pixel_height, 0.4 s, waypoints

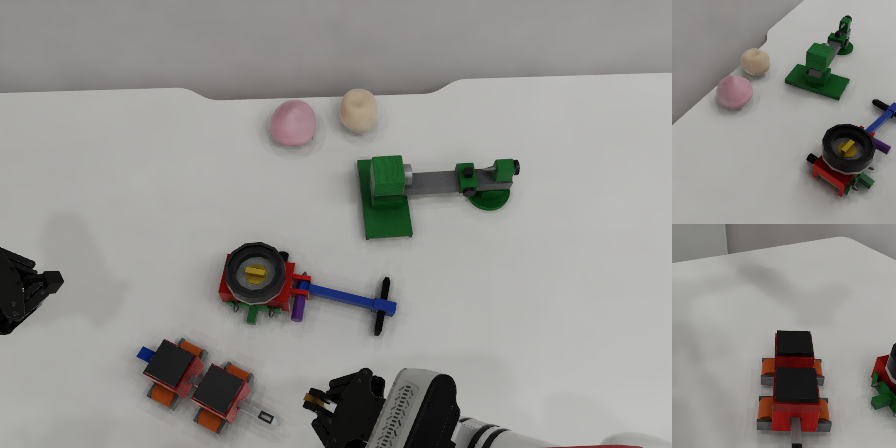R -18 706 146, -69 63 36, 40 -7 91, 8. L -274 606 239, 57 74 35, 52 0 -85, 0. Camera 796, 0 90 45, 100 0 0

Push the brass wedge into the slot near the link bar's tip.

R287406096505503524492 L051282190
